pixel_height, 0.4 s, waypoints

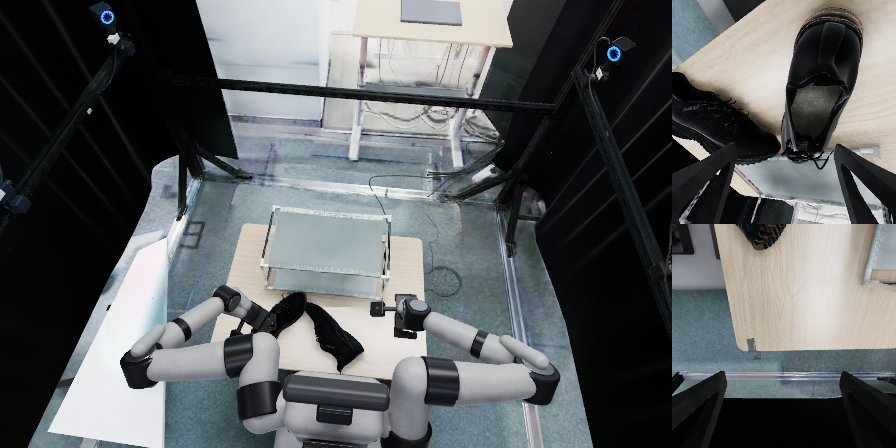R 232 1167 406, 1 100 2, 10 -2 99, 89. L -215 1258 437, 35 94 4, -80 28 53, 80. Camera 1418, 2 83 55, 100 -2 0

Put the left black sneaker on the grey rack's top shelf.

L268324136500500499465
